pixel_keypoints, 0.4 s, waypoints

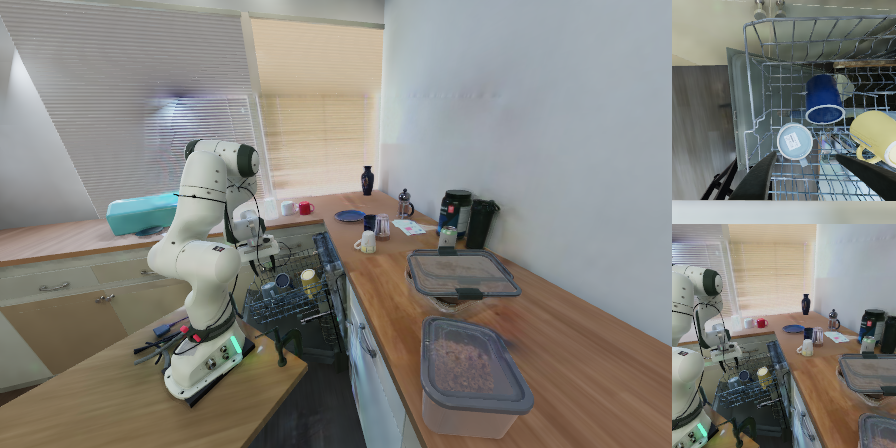R -376 261 1127, 21 96 20, 96 -24 12, 83. Camera 489, -4 -93 -37

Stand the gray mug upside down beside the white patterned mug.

R427562514424596516443588517
